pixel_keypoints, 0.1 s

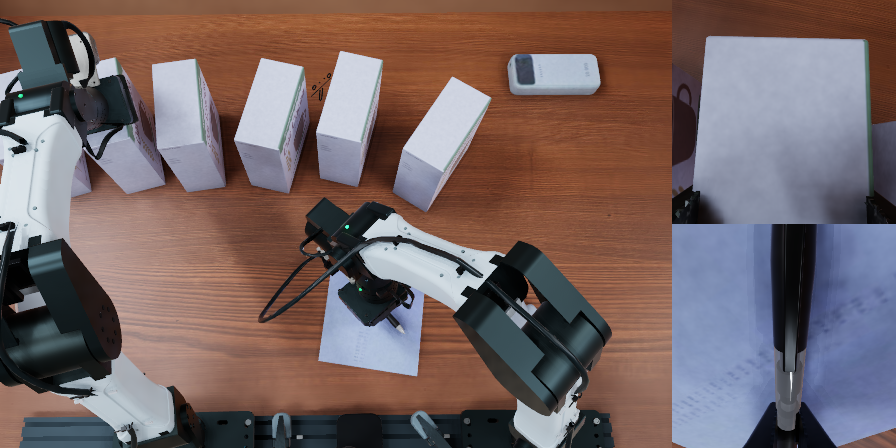R 73 130 892, 15 48 86, 76 -61 21, 10. L -344 -175 849, -13 -23 96, 96 -25 7, 61. Camera 911, -1 -31 -95

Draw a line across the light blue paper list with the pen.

R542581503546633503555621500 L246329503284319500257328503
